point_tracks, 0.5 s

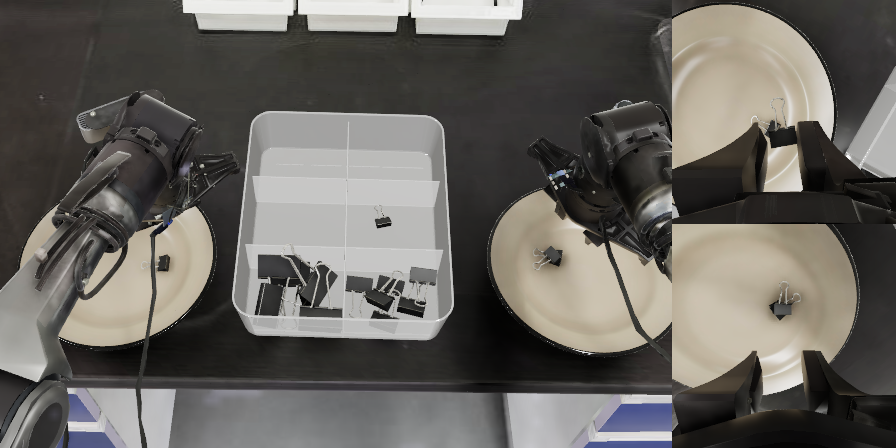R 272 -2 882, 13 28 95, -62 -72 30, 28. L -194 -15 867, -18 24 95, 89 -37 27, 18. Camera 853, 1 -53 -84
0: (600.0, 186.9, 0.768)
1: (594.8, 237.8, 0.874)
2: (564.3, 206.9, 0.889)
10: (155.6, 177.8, 0.752)
11: (175.7, 204.3, 0.872)
12: (142.6, 216.9, 0.862)

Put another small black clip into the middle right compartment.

0: (622.8, 196.5, 0.772)
1: (622.0, 251.5, 0.874)
2: (595.2, 218.3, 0.892)
10: (160.3, 171.3, 0.744)
11: (181.4, 195.7, 0.864)
12: (151.4, 206.7, 0.856)
